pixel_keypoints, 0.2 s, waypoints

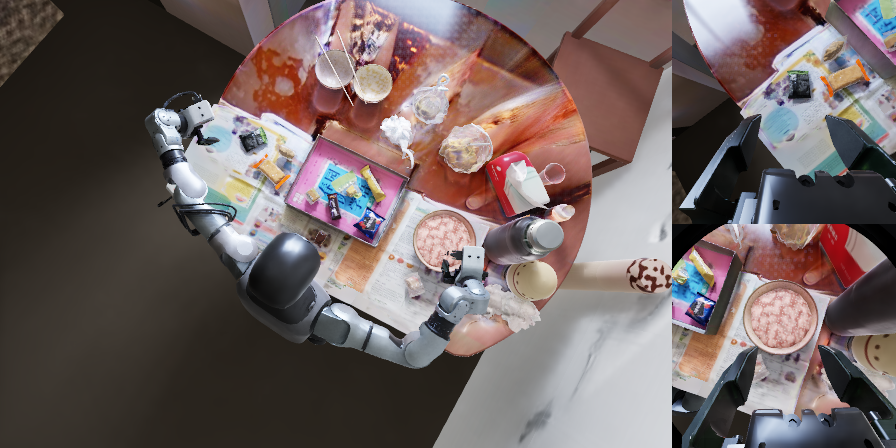R 318 103 1136, 4 -39 92, 99 12 0, 68. L -341 -264 1208, 49 -12 86, 37 93 -9, 72. Camera 1320, 0 -12 -99

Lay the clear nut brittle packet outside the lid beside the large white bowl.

R633597500607558501638564500 L342352500383382500371332500
